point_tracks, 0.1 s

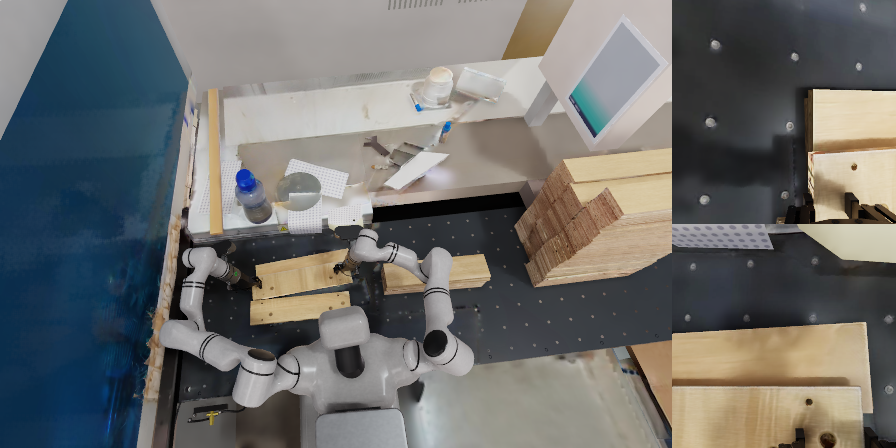R 32 177 1301, -18 38 91, 97 -8 23, 52. L -302 235 1280, 30 42 86, 94 -31 -17, 33. Camera 1288, -2 -49 -87
0: (351.3, 261.7, 1.192)
1: (335.1, 271.7, 1.293)
2: (353.5, 269.6, 1.309)
10: (237.6, 277.9, 1.177)
11: (261.4, 285.2, 1.275)
12: (248.7, 289.1, 1.285)

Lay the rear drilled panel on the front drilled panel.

0: (350.0, 271.2, 1.176)
1: (333.2, 280.4, 1.275)
2: (351.2, 278.5, 1.293)
10: (237.2, 284.4, 1.166)
11: (261.7, 291.5, 1.262)
12: (249.6, 294.8, 1.273)
